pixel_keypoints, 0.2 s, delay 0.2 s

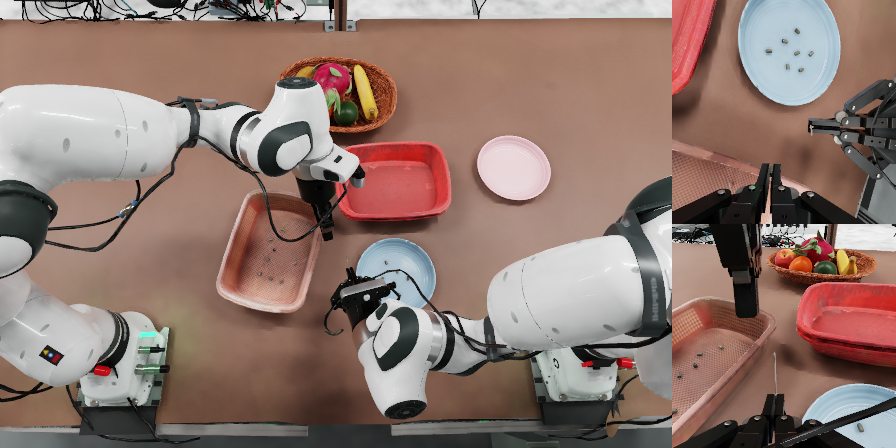R 34 114 954, -22 -54 81, 96 -26 9, 4. L -20 22 933, 14 74 66, 25 62 -74, 6. Camera 1049, 0 -35 -94

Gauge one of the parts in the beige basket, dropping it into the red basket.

R529630500511577500518573500 L495459480505532472503524469
